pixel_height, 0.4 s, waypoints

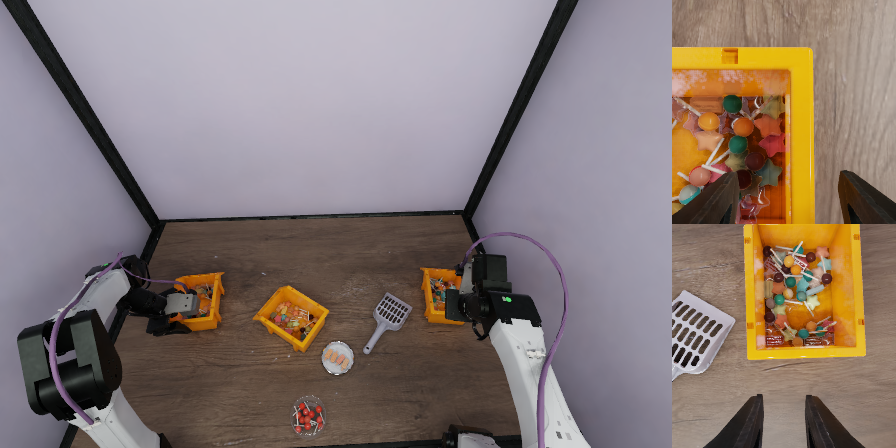R 302 695 360, 5 87 48, 99 0 -10, 21. L -383 804 367, 46 89 6, 14 0 -99, 51. Camera 873, 1 75 66, 100 -1 0

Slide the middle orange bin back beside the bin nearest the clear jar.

R457305177500500500501 L189321070498499499501
